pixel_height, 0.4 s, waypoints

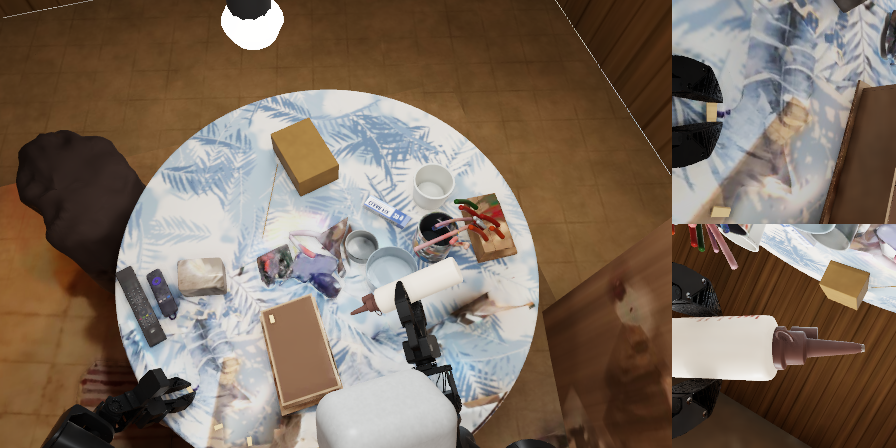R 154 1071 351, -23 -10 97, -43 -88 -20, 53. L -357 1327 165, 47 82 34, 59 0 -81, 18. Camera 1348, 0 91 42, 100 0 0

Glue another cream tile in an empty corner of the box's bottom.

R404286276500500500460 L235370089486482458482
